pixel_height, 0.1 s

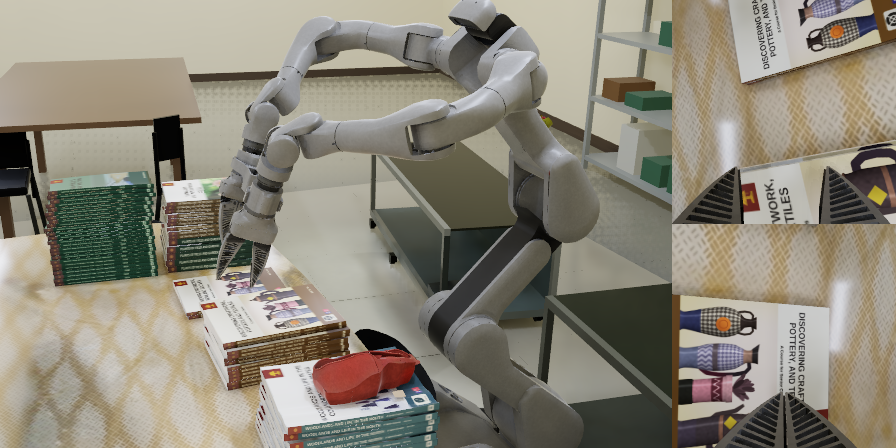R -281 744 1907, -29 93 -20, -88 -35 -33, 0. L -227 735 1665, -34 94 9, 93 33 15, 68. Camera 893, 0 34 94, 100 0 0

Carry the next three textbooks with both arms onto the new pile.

R233252145500498500500 L244289159501499500506
